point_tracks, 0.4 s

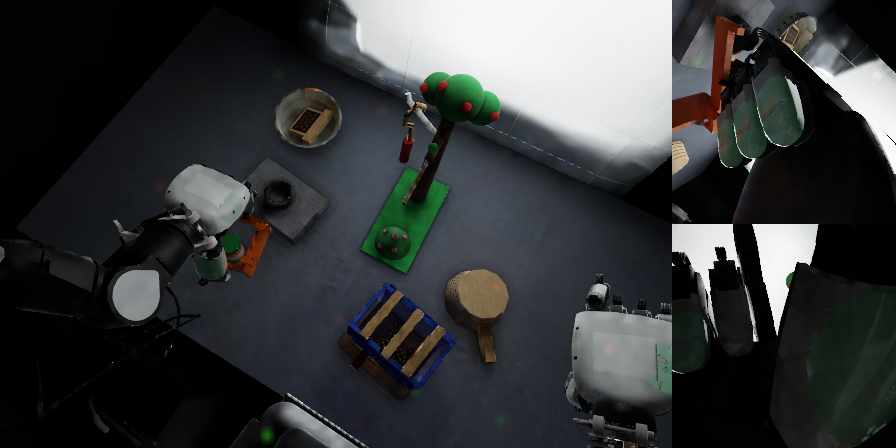R 317 135 530, 3 -12 99, -18 98 12, 89, tips 30 129 74, 31 14 82, 22 75 8, 38 73 -4, 53 71 -16. L -157 24 657, 35 45 82, 28 -89 36, 83, tips 22 -126 81, 23 -19 85, 19 -74 16, 36 -73 4, 52 -73 -8. Camera 740, 0 -37 -93
0: (669.6, 382.5, 0.411)
1: (608.9, 292.4, 0.524)
2: (586.2, 377.5, 0.537)
3: (0.030, 0.129, 0.074)
4: (0.031, 0.014, 0.082)
5: (0.022, 0.075, 0.008)
6: (0.038, 0.073, -0.004)
7: (0.053, 0.071, -0.016)
10: (180.4, 201.0, 0.558)
11: (243.7, 210.1, 0.675)
12: (218.5, 272.0, 0.638)
13: (0.022, -0.126, 0.081)
14: (0.023, -0.019, 0.085)
15: (0.019, -0.074, 0.016)
16: (0.036, -0.073, 0.004)
17: (0.052, -0.073, -0.008)

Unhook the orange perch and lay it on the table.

0: (669.7, 382.5, 0.411)
1: (609.6, 290.1, 0.523)
2: (585.7, 379.7, 0.537)
10: (114.8, 184.7, 0.594)
11: (180.2, 193.6, 0.713)
12: (168.5, 243.6, 0.682)
